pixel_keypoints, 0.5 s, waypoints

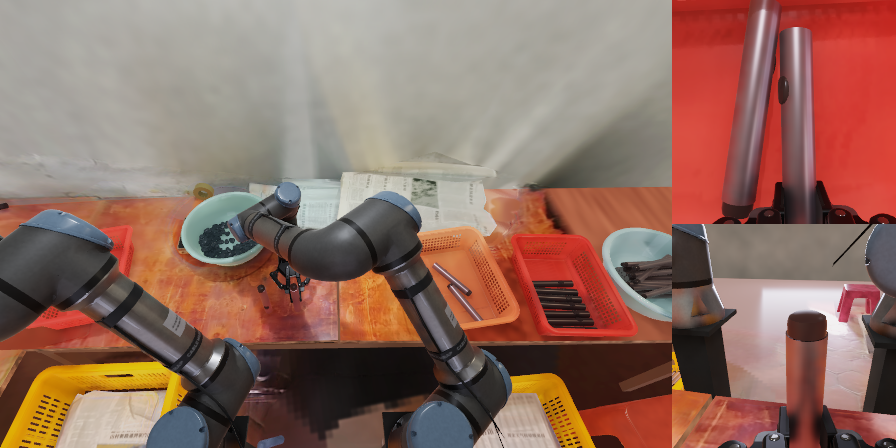R -117 215 978, 18 91 -37, -98 15 -12, 23. L -809 225 1044, 18 60 78, 18 76 -63, 23. Camera 964, 0 -64 -77

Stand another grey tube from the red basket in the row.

R455554506464611505456613507 L204574484237608492238599479
